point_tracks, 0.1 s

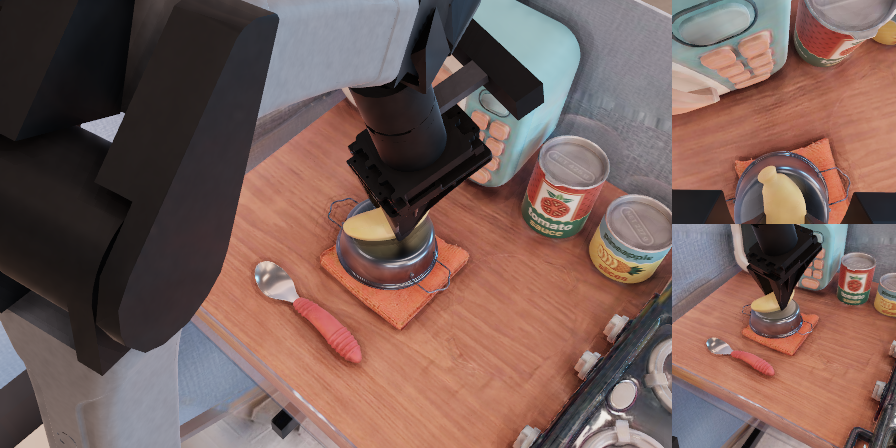R 52 -4 661, 29 43 86, 50 70 -51, 26. Camera 593, 0 -58 -81
0: (358.0, 153.3, 0.559)
1: (378.7, 202.7, 0.673)
2: (405.6, 237.5, 0.650)

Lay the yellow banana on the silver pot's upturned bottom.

0: (358.0, 153.3, 0.559)
1: (379.8, 204.0, 0.672)
2: (404.5, 236.0, 0.650)
